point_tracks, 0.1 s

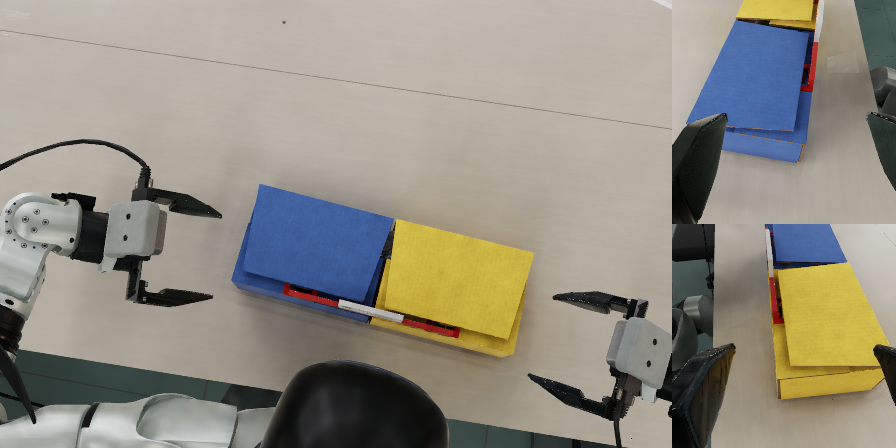R 218 115 774, -84 -21 50, 35 -91 21, 81. L -133 32 797, 89 17 42, -8 97 -23, 81. Camera 922, 0 -22 -98
0: (681.9, 376.9, 0.714)
1: (539.1, 387.7, 0.764)
2: (569.0, 292.6, 0.784)
10: (86.5, 236.0, 0.747)
11: (200.8, 303.6, 0.785)
12: (212.0, 207.3, 0.808)

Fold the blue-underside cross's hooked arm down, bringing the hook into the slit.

0: (681.8, 376.3, 0.712)
1: (538.6, 387.4, 0.762)
2: (569.0, 291.1, 0.783)
10: (86.9, 235.4, 0.745)
11: (201.2, 303.6, 0.784)
12: (212.8, 206.3, 0.806)
